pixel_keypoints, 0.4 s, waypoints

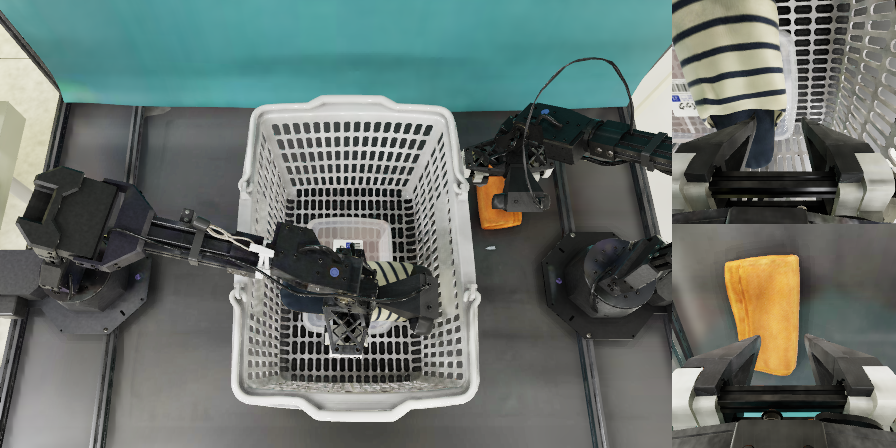R 300 -81 972, 2 37 93, -100 0 2, 41. L 17 140 806, 0 36 93, -5 93 -36, 46. Camera 953, 0 -35 -94

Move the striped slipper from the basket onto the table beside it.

R684372447681422454644422453 L511605520510659519511602516
